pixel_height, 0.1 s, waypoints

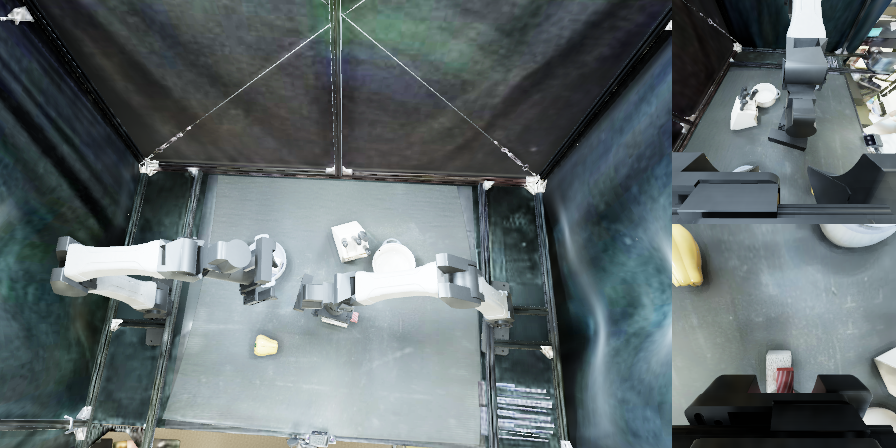R 6 1305 267, -18 98 4, 25 0 97, 21. L -163 1102 302, 75 66 2, 3 1 -100, 74. Camera 1341, -1 93 38, 100 1 0

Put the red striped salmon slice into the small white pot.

R345310086500500500479 L273282239
